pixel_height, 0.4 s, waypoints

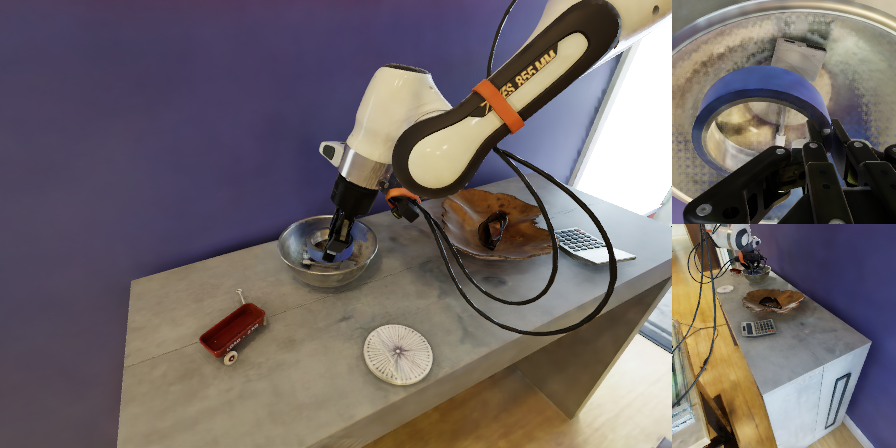R -17 385 502, -33 94 0, -5 -2 -100, 12. Camera 446, -1 54 84, 100 1 0

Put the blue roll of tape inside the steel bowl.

R328259047501496501488
